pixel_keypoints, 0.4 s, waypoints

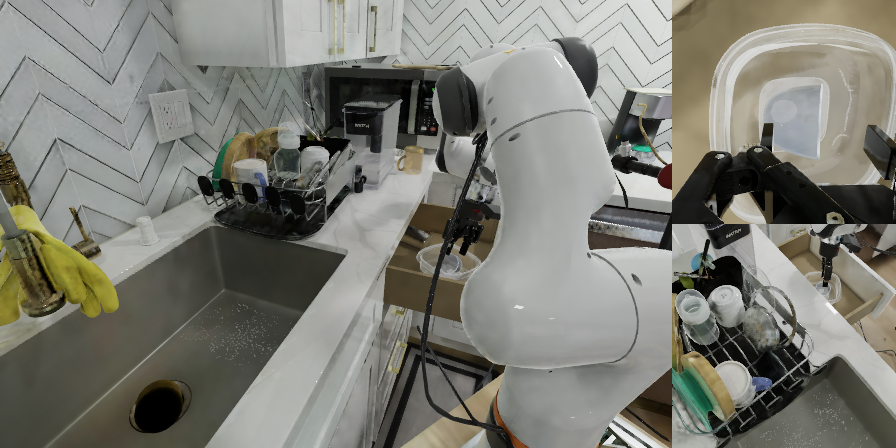R 353 86 1046, -27 92 29, -83 -7 -56, 70. Camera 426, 0 -89 -46

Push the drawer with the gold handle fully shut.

R644439431640496446626504441
